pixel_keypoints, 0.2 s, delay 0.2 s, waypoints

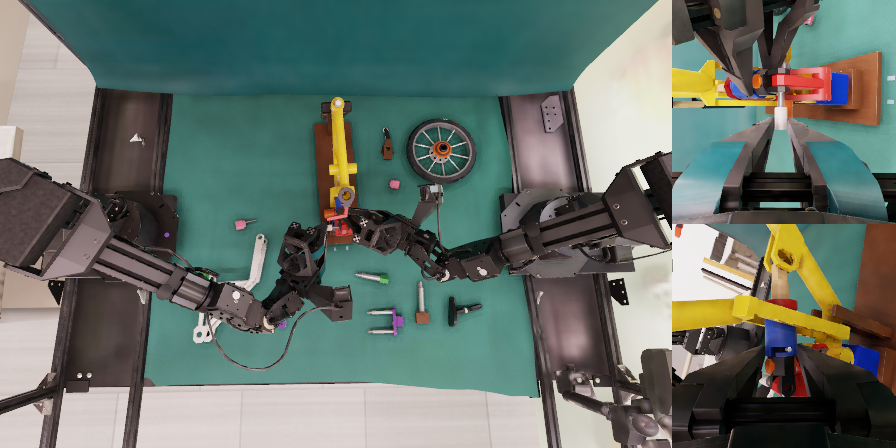R 20 -22 665, -80 -45 39, 46 -5 89, 27. L -24 15 660, 44 -64 62, 2 70 71, 10. Camera 793, 2 -22 -97

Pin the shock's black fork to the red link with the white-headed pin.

R564527500508483519512483482 L458580501491516495490506506
